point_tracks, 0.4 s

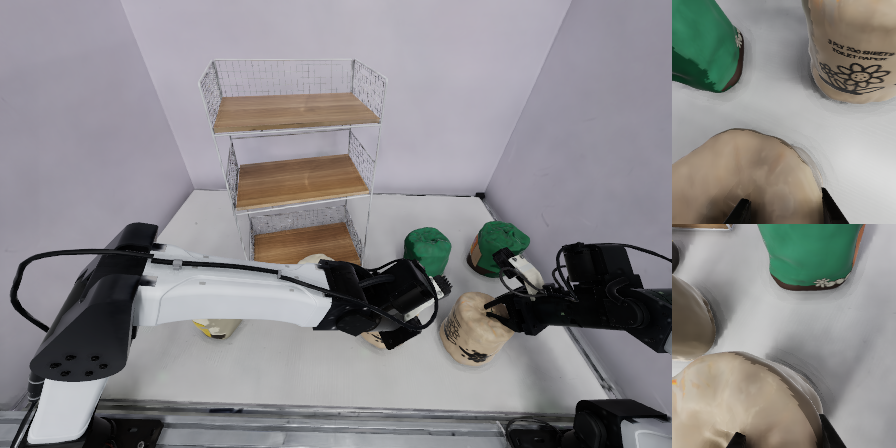R 317 168 544, -48 24 85, 85 -14 52, 36. L 136 181 534, 51 30 81, 39 76 -53, 37. Camera 590, 2 -76 -66
0: (562.4, 308.5, 0.442)
1: (484.4, 311.0, 0.530)
2: (499.3, 302.8, 0.558)
10: (382.0, 312.4, 0.437)
11: (411.7, 328.3, 0.519)
12: (396.9, 301.8, 0.548)

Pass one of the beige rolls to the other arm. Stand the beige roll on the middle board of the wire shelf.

0: (576.2, 296.5, 0.418)
1: (493.3, 301.8, 0.507)
2: (507.6, 294.4, 0.533)
10: (385.4, 302.2, 0.410)
11: (415.4, 320.8, 0.492)
12: (401.0, 295.7, 0.520)
